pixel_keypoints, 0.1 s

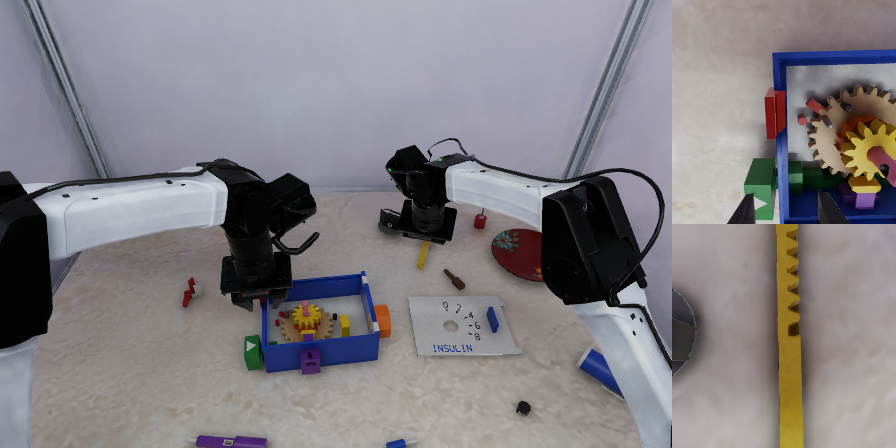R 187 24 912, 16 37 92, 95 20 -25, 36. L -118 127 711, -1 67 74, 99 -9 9, 33. Camera 665, 0 -77 -64

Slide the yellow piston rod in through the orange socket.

R590493529577521524600528526 L418558516442622514412626515
